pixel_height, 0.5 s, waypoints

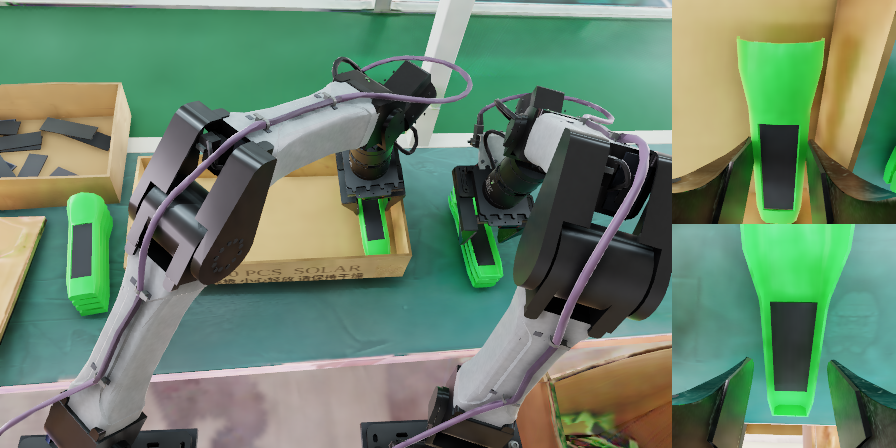R 292 662 450, -3 97 25, 100 1 10, 60. L 114 647 488, 12 93 34, 98 -16 10, 40. Camera 718, 8 82 57, 100 -9 0

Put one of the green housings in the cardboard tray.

R482234056500500500501 L370207048500500500488
